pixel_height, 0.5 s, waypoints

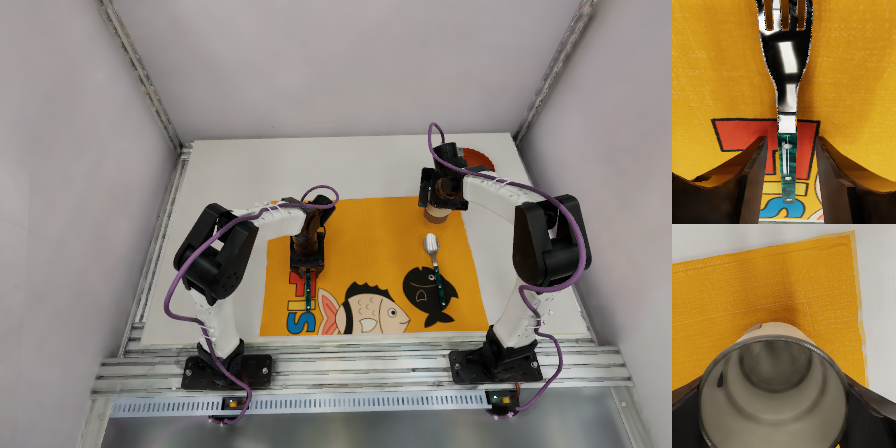R 274 831 612, 11 82 56, 99 -3 -16, 73. L -85 898 438, -1 100 10, 100 1 4, 35. Camera 916, -1 83 55, 100 1 0

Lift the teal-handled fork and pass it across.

R440198105505500502495 L309272018500500500501
